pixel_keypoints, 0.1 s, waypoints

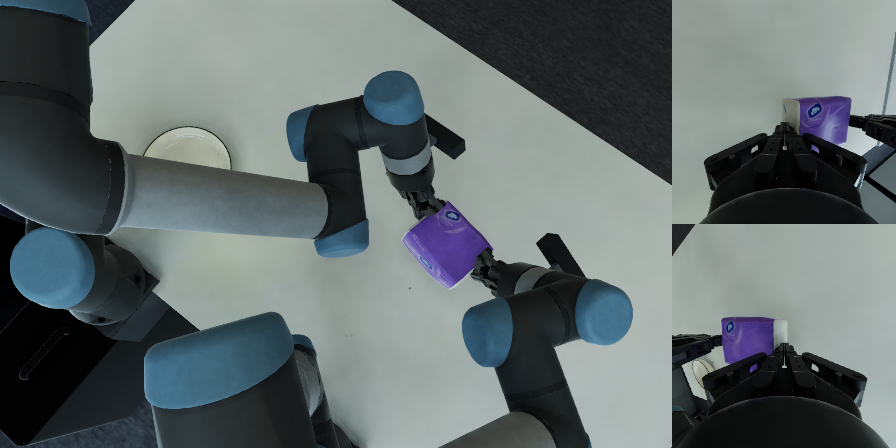R 247 86 944, -27 -8 96, 59 77 23, 1. L 150 -24 977, 26 52 81, 60 58 -56, 1. Camera 1059, 0 -24 -97

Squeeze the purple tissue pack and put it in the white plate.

R617562509582540509587551507 L513390504532457504527450501
